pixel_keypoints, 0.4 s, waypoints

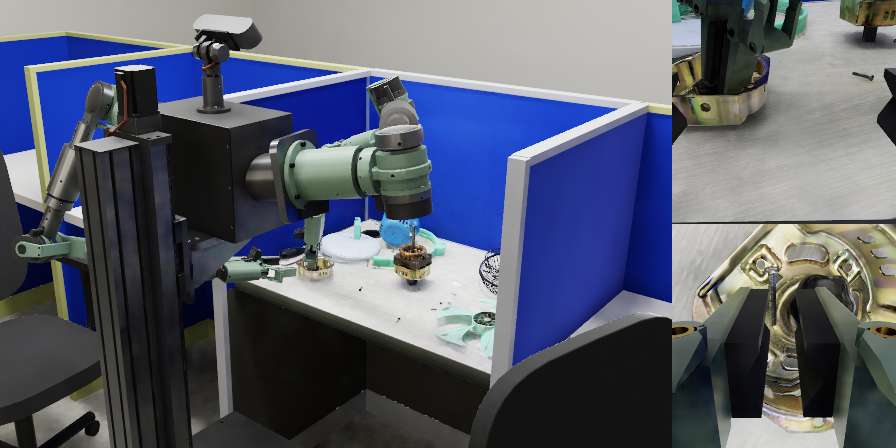R -65 110 2115, -6 81 58, 17 -56 81, 11. L -129 110 2014, 83 -2 56, 54 28 -79, 73. Camera 871, 0 -94 -34

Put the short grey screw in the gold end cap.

R480496493478553495479546492 L411565502460571500442553503
